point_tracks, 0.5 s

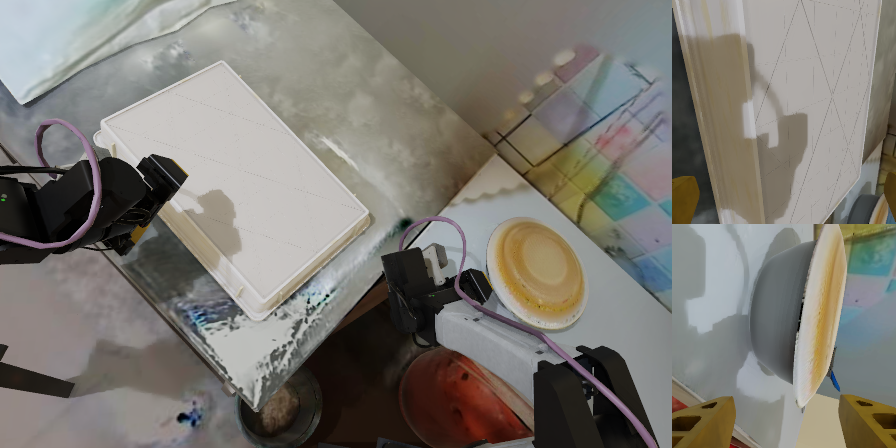R 244 123 807, 74 -10 67, 54 -51 -67, 54. L -267 -35 667, 24 -22 94, 66 -67 -33, 94. Camera 774, 27 -39 -88
0: (430.6, 306.4, 0.726)
1: (455.0, 299.4, 0.832)
2: (485.1, 282.8, 0.782)
10: (99.5, 217.6, 0.554)
11: (179.8, 174.4, 0.648)
12: (139.4, 226.4, 0.686)

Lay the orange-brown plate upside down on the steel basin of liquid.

0: (434.9, 306.8, 0.711)
1: (461.9, 299.6, 0.813)
2: (493.9, 284.8, 0.759)
10: (99.6, 217.6, 0.554)
11: (179.8, 174.4, 0.649)
12: (139.6, 226.5, 0.686)
